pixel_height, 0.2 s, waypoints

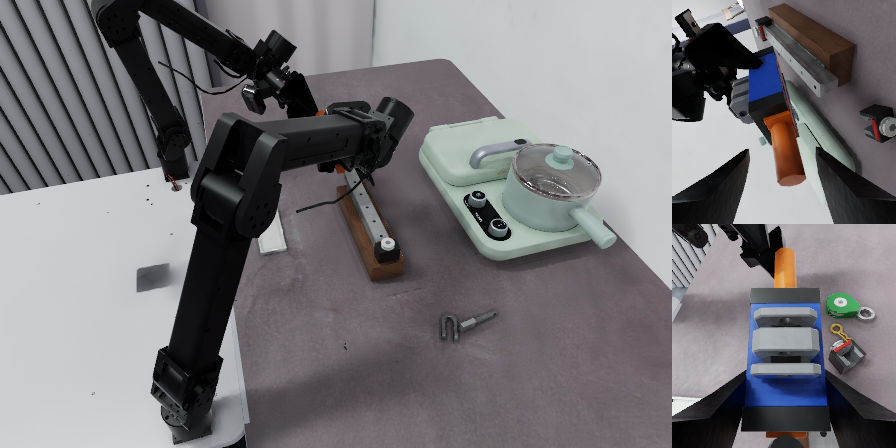R 1 555 745, -32 58 75, 94 11 32, 52. L -47 535 852, 69 26 -68, 7 91 42, 50. Camera 687, -1 71 70, 100 1 0

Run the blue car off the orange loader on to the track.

R343154099487505484488 L311111142487487538492
